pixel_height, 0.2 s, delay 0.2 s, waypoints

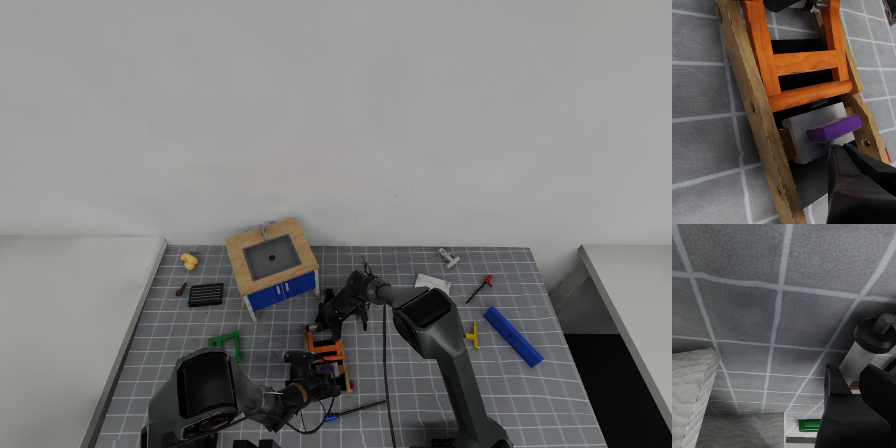R -44 946 401, -51 86 -7, 14 0 -99, 19. L -20 935 254, 49 76 44, 87 -42 -24, 0. Camera 965, 0 78 63, 100 0 0

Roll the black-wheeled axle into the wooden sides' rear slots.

R320325018500500500499 L327379030501502500500
